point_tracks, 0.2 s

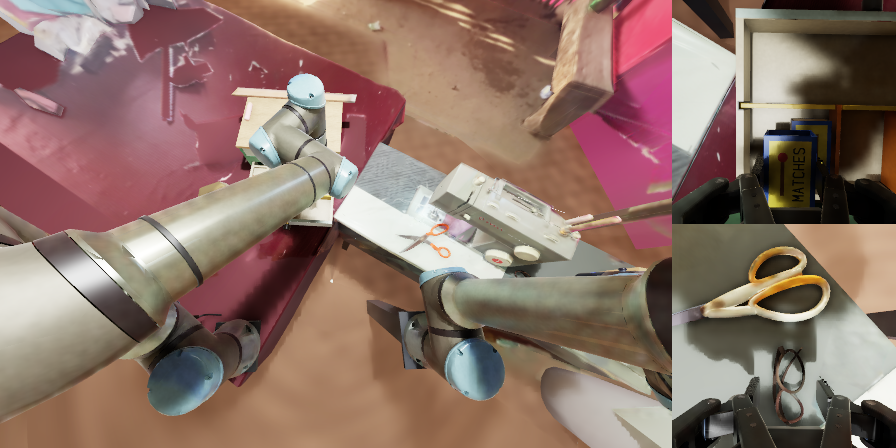R 666 203 614, -3 29 96, -97 23 -10, 57. L -66 -176 676, -2 30 95, -100 -5 -1, 49. Camera 680, 2 -30 -95
0: (588.0, 287.2, 0.499)
1: (550.0, 283.1, 0.617)
2: (529.5, 289.2, 0.610)
10: (314.7, 153.0, 0.561)
11: (308.0, 174.5, 0.675)
12: (327.2, 175.4, 0.676)

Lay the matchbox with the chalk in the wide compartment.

0: (588.1, 287.2, 0.499)
1: (550.1, 283.1, 0.617)
2: (529.6, 289.3, 0.610)
10: (314.8, 149.5, 0.563)
11: (308.2, 171.5, 0.678)
12: (327.2, 172.4, 0.678)
